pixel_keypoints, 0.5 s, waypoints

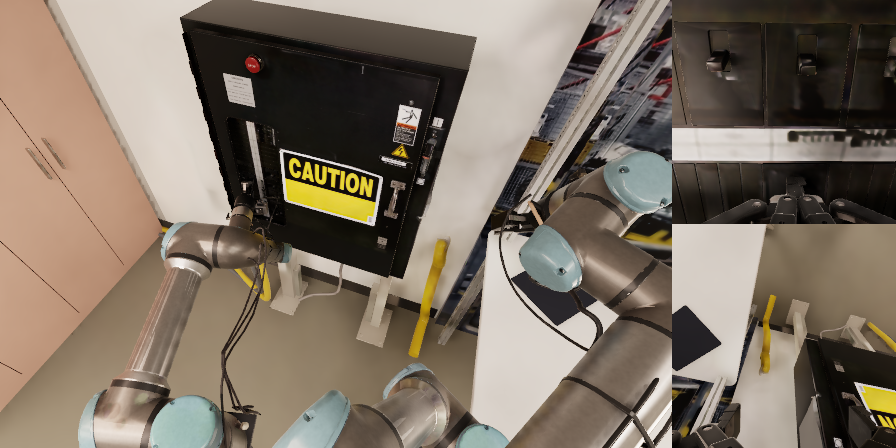R 374 16 726, 1 22 98, -100 -9 3, 87. L -347 -173 1433, 0 -75 66, -2 66 75, 0. Camera 868, 3 -66 -75

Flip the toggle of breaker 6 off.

L411468500415439500415434500
